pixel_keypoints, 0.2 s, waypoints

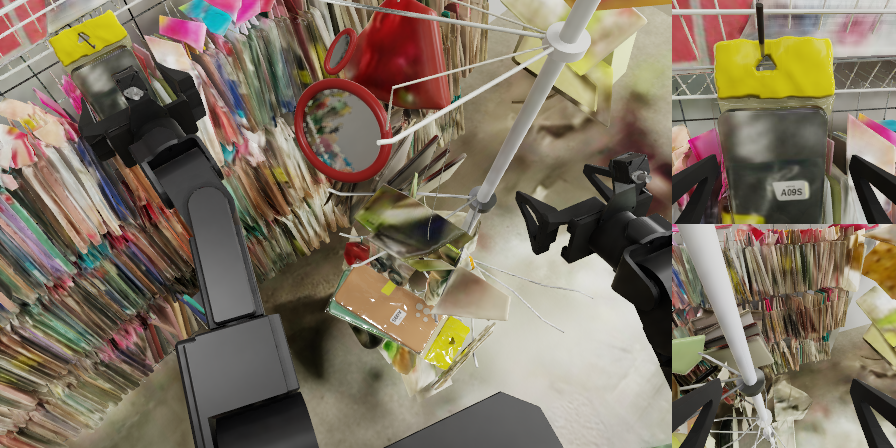R 280 -48 636, -36 -61 70, 92 -35 16, 99. L -272 -175 647, -58 -73 36, 81 -52 27, 99. Camera 1380, 0 -44 -90

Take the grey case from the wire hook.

R792535500 L329390503328267503244331505
